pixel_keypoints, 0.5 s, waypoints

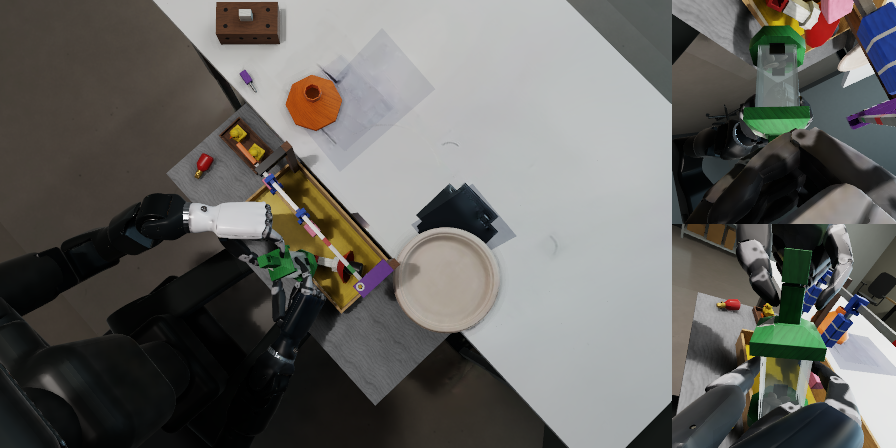R -97 80 1012, -32 -91 27, 81 -41 -41, 40, tips -14 80 179, -17 138 189, -23 87 125, -40 84 125, -57 84 116. L -115 66 963, 52 77 36, 85 -41 -34, 29, tips 21 96 169, 22 149 175, 26 104 118, 46 107 114, 62 108 107. Camera 1102, 0 -10 -100

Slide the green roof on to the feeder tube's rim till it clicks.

R469649500447564492455558508t500500500i500500500 L391457493440525493417542495t500500500i500500500
